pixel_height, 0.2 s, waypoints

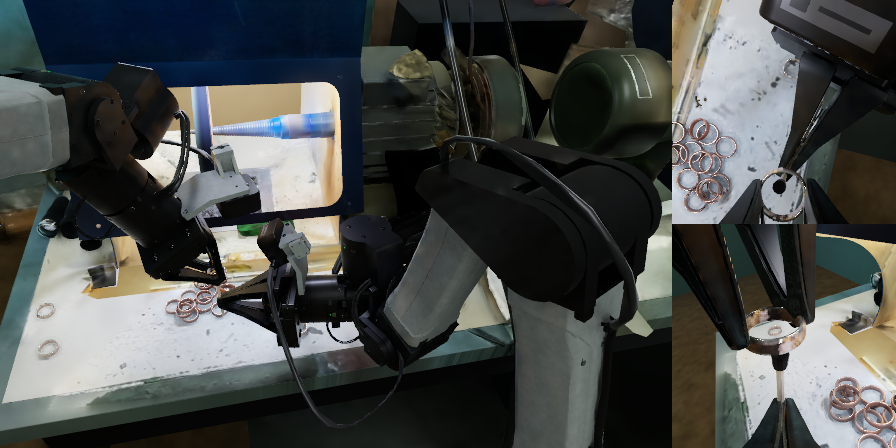R -95 469 359, -99 14 2, 5 19 98, 2. L -112 416 364, 45 88 15, 47 -10 -88, 22. Camera 564, 5 68 73, 100 -7 0

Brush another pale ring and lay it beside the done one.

R267304085492498496498 L176275144503481499478
